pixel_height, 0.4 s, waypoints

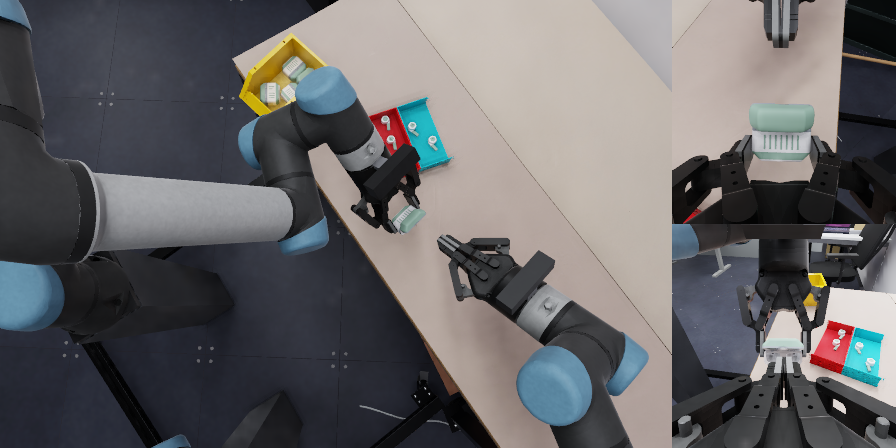R 187 732 95, -64 46 62, 70 1 72, 1. L 119 790 160, 48 74 -47, -69 -1 -72, 50. Camera 914, 0 98 18, 100 0 0

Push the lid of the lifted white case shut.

R423222184500500500499 L402214125500500500460
